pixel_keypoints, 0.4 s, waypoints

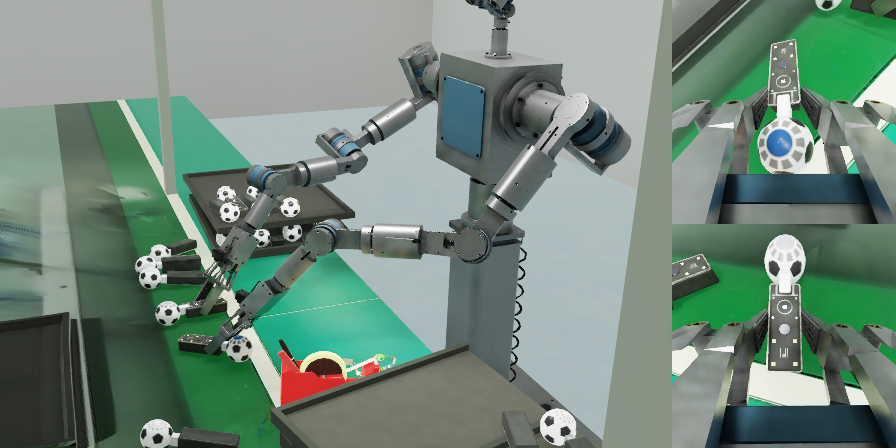R -333 204 1938, -51 85 -11, -54 -22 81, 39. L -267 273 1752, -65 66 37, 40 -11 91, 41. Camera 880, 0 -94 -34

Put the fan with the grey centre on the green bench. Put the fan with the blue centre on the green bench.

R394553499370616508367612491 L417624499386671488381674510
